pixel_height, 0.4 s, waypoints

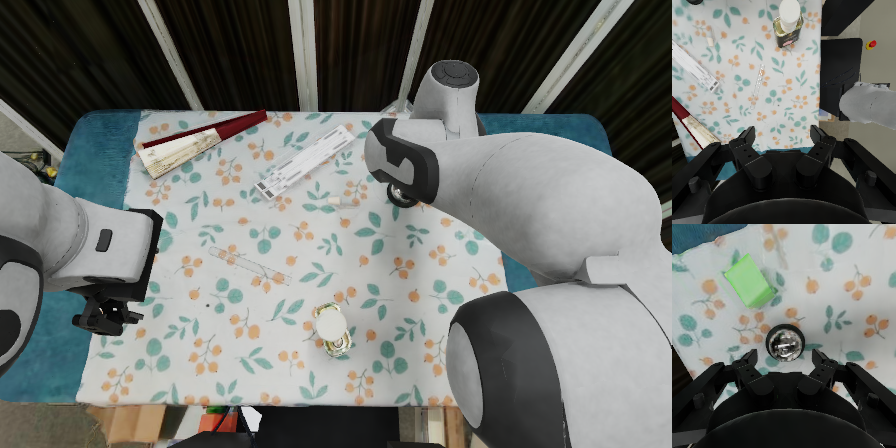R 181 753 415, 0 100 1, -27 0 -96, 85. L -257 507 117, 2 100 1, -5 1 -100, 85. Camera 820, 1 93 37, 100 -1 0

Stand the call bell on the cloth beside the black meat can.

R407187030500500500500
